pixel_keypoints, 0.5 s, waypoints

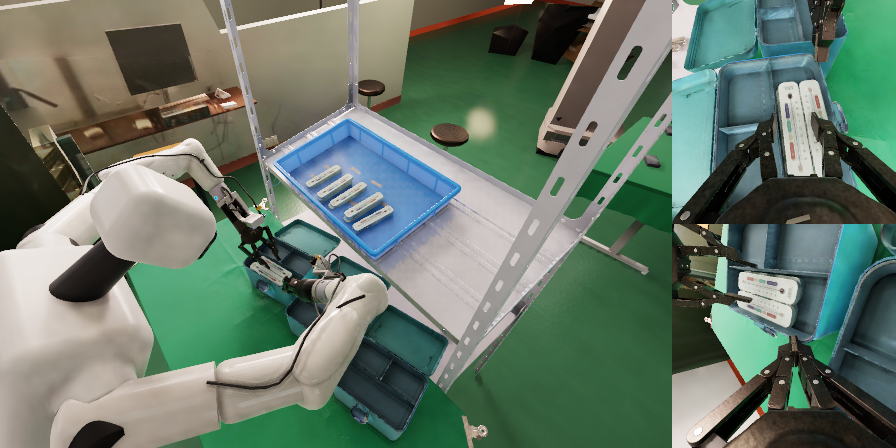R -162 207 1058, -52 14 84, 69 65 32, 0. L -215 129 1128, 56 81 16, -64 55 -54, 43. Camera 1047, 0 -69 -72

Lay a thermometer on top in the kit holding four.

R466600501448596502453602501 L423491434444542438456518450
